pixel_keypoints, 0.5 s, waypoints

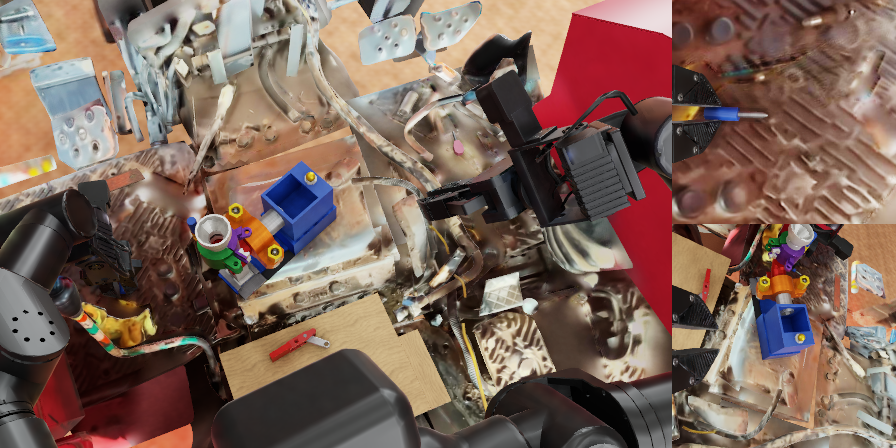R 131 -28 886, -54 12 83, 72 -45 53, 17. L -400 121 1216, -12 41 90, 96 -17 20, 12. Camera 1167, 0 -44 -90

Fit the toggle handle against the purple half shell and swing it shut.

R660448500585479499605459501 L276564500299594501278600500
